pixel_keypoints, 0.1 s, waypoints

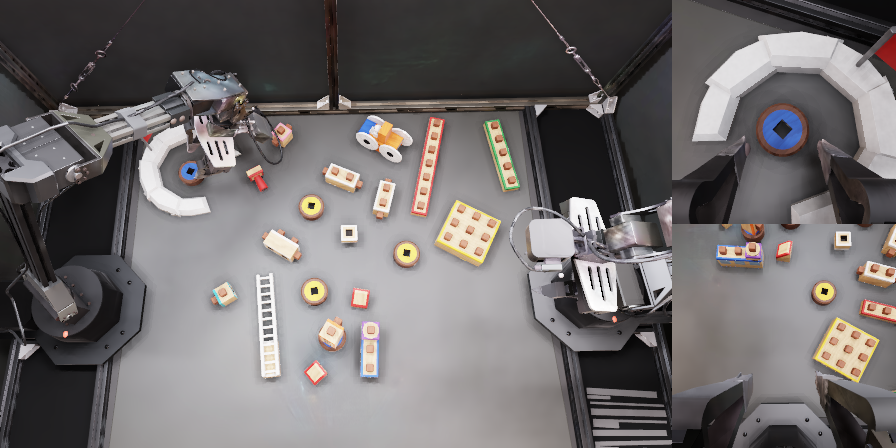R 293 68 702, -41 29 86, -2 -95 31, 50. L -282 -126 967, -46 44 77, -36 -89 29, 56. Camera 925, -1 -31 -95

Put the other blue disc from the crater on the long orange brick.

R773540501702607499695531501 L374354496355383498366434497
